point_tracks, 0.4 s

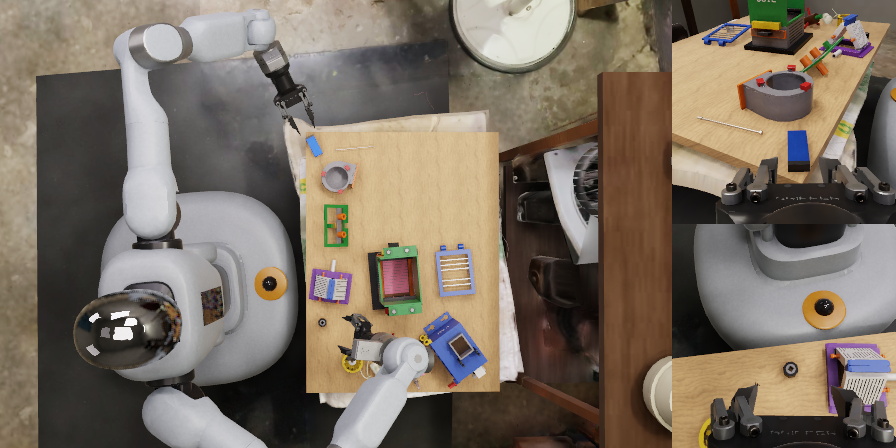R 16 275 1836, -46 -6 89, 14 -99 1, 70. L -80 -256 1945, 39 78 49, -89 46 -1, 41. Camera 1992, 2 -1 -100
0: (365.9, 341.9, 1.730)
1: (339.9, 349.9, 1.835)
2: (344.8, 314.9, 1.836)
10: (287.3, 90.0, 1.886)
11: (296.2, 133.9, 1.945)
12: (316.4, 123.7, 1.946)

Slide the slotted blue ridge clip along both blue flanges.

0: (365.9, 342.0, 1.730)
1: (339.8, 349.9, 1.835)
2: (344.8, 314.9, 1.836)
10: (289.9, 95.6, 1.895)
11: (298.8, 139.1, 1.954)
12: (318.7, 128.9, 1.955)
